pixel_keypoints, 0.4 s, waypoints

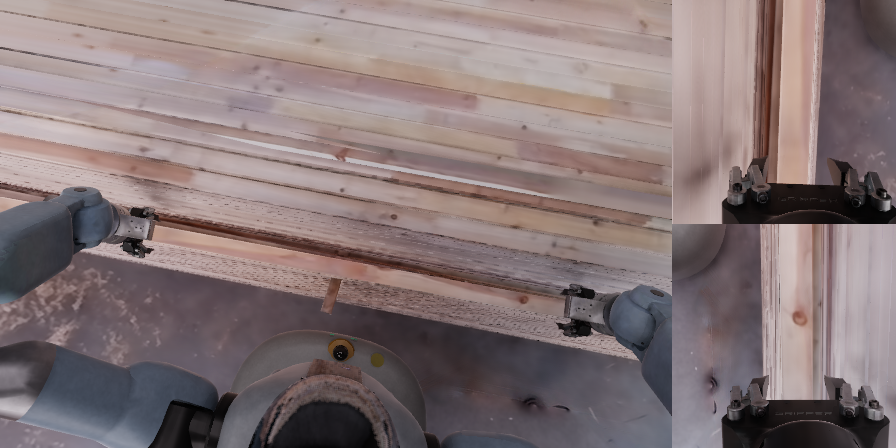R 492 186 1041, 2 12 99, 18 -98 12, 62. L -412 25 1083, 3 12 99, -18 98 -11, 63. Camera 1628, 0 -25 -97

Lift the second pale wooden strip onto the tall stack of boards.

R742627535714655529718598533 L304508535322543529329496531
